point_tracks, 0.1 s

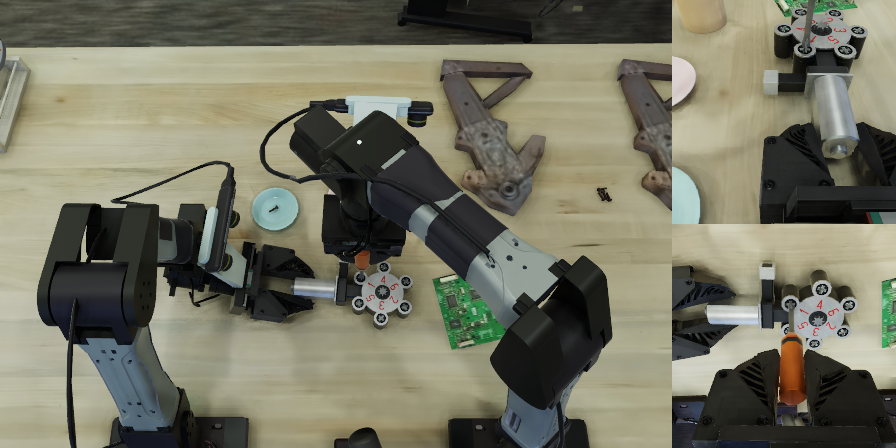R 37 48 804, 3 42 91, 100 3 -4, 20. L -46 105 907, 95 19 24, -9 92 -38, 29. Camera 893, -1 -38 -93
0: (363.9, 222.2, 0.695)
1: (348.3, 257.4, 0.805)
2: (376.3, 258.5, 0.803)
10: (232.8, 277.2, 0.878)
11: (305.8, 304.2, 0.897)
12: (309.0, 274.9, 0.916)

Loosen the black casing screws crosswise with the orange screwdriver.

0: (363.2, 222.4, 0.695)
1: (354.4, 257.6, 0.804)
2: (368.4, 258.0, 0.803)
10: (232.8, 277.2, 0.878)
11: (306.7, 295.5, 0.903)
12: (308.0, 283.4, 0.910)
